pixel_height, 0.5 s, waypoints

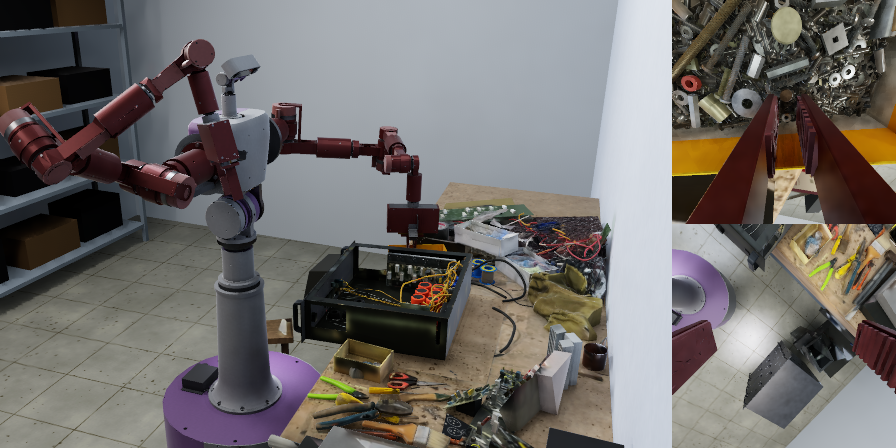R -230 422 1368, 24 97 -10, 35 -18 -92, 92. L 242 799 1922, 0 100 1, -100 0 3, 12. Camera 835, 0 34 94, 100 0 0

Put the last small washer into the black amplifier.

R232192412500500500499 L411254032500502500501
